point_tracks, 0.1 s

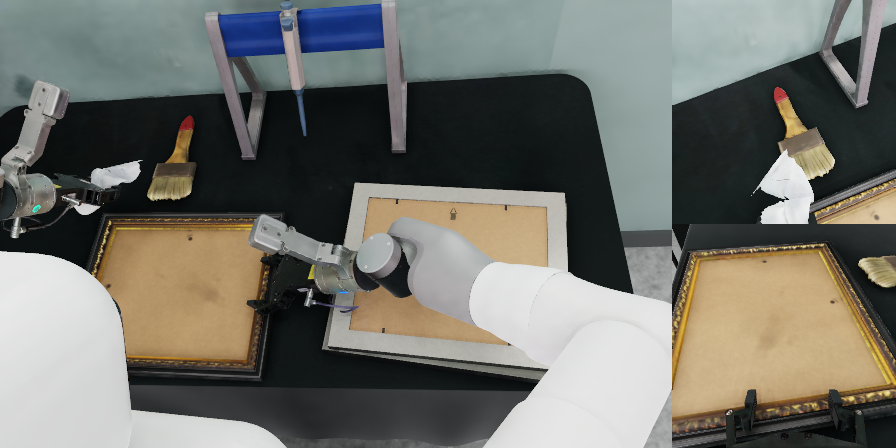R -116 93 958, -76 14 64, 23 -86 46, 69. L -385 -60 977, 25 -13 96, 93 31 -20, 40. Camera 875, -14 -51 -85
0: (318.8, 275.6, 0.881)
1: (255.5, 307.8, 0.937)
2: (271.4, 257.7, 0.979)
10: (48.1, 193.2, 0.862)
11: (116.3, 192.7, 0.971)
12: (85.2, 181.7, 0.983)

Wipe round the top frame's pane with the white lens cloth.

0: (321.1, 278.4, 0.884)
1: (258.6, 310.6, 0.941)
2: (274.5, 260.9, 0.983)
10: (62.6, 198.3, 0.853)
11: (128.3, 196.5, 0.963)
12: (100.4, 186.5, 0.974)
